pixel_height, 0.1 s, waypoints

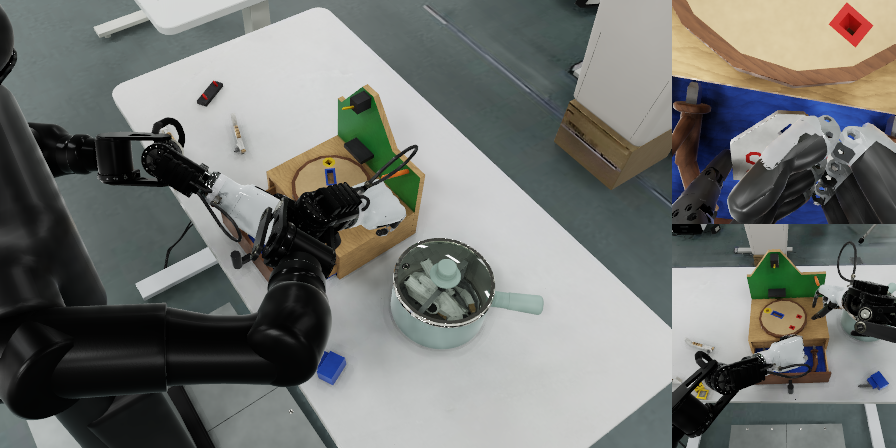R 36 882 681, -36 65 67, 88 0 47, 38, tips -68 128 182, -66 180 195, -65 125 143, -84 131 130, -103 137 119. L -104 956 682, 28 94 20, 71 -6 -71, 75, tips 37 95 194, 37 198 206, 45 124 154, 66 127 145, 87 134 139. Camera 998, 0 81 59, 100 0 0

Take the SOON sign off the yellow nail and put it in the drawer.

R357208116500499500497 L281236035500500500455t500500500
